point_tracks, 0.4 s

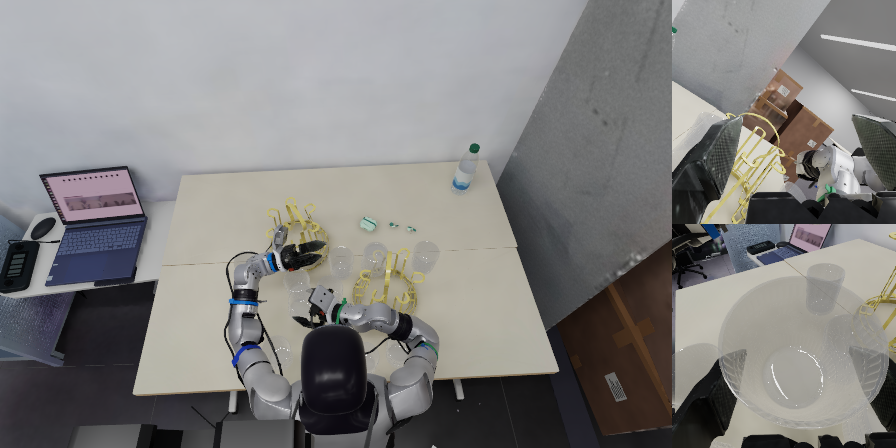R -89 218 1026, -84 -7 53, 39 -75 53, 75. L -41 67 976, 95 -26 -20, -11 31 -94, 81. Camera 1128, -3 -55 -83
0: (340.7, 313.8, 0.962)
1: (294.8, 320.7, 1.001)
2: (310.4, 290.1, 1.051)
10: (277.0, 261.4, 0.999)
11: (316.8, 258.1, 0.928)
12: (322.8, 243.2, 1.024)

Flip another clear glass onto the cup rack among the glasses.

0: (360.9, 313.6, 0.940)
1: (312.0, 314.7, 0.969)
2: (324.5, 288.9, 1.012)
10: (284.7, 262.6, 1.004)
11: (321.2, 258.7, 0.922)
12: (330.8, 245.1, 1.017)
